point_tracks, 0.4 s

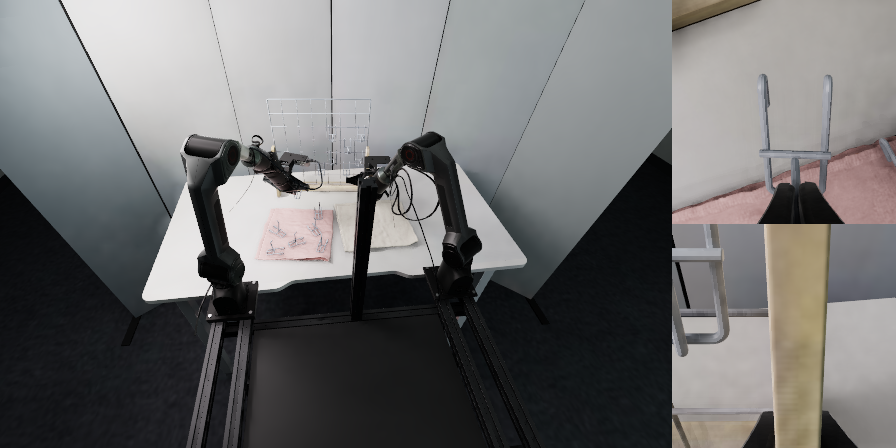R 120 -188 1186, 0 -35 94, 100 -1 -1, 11. L -150 -119 1080, 23 26 94, 93 23 -29, 2. Camera 780, 0 -72 -70
0: (369.9, 182.4, 1.073)
1: (362.8, 175.7, 1.186)
2: (370.8, 175.7, 1.185)
10: (280.0, 176.9, 0.968)
11: (296.4, 191.1, 1.077)
12: (290.9, 189.9, 1.083)

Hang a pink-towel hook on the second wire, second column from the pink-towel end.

0: (369.8, 182.4, 1.073)
1: (364.2, 175.7, 1.186)
2: (369.4, 175.6, 1.186)
10: (288.3, 183.3, 0.987)
11: (297.7, 179.4, 1.103)
12: (292.2, 179.4, 1.104)
